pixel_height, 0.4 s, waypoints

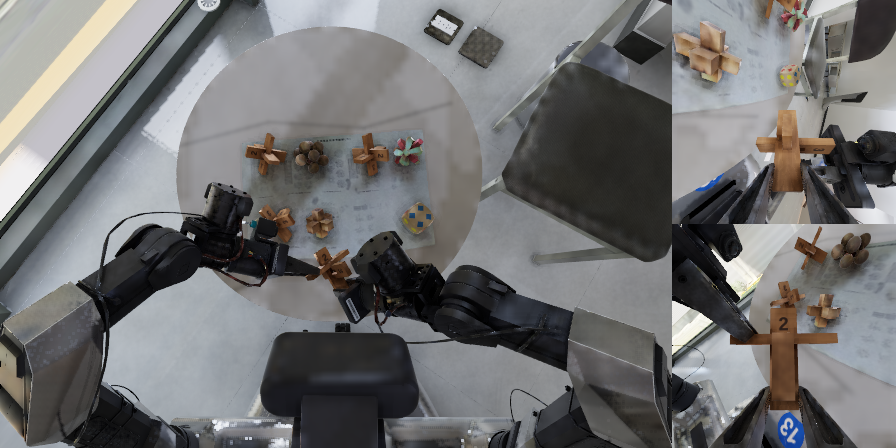R 3 597 -25, -55 83 5, 72 44 54, 25. L -57 575 3, 85 48 -21, 51 -86 8, 25. Camera 1161, -2 99 15, 100 2 0

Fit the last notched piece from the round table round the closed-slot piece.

R344288565500500500475 L313278584500500500476
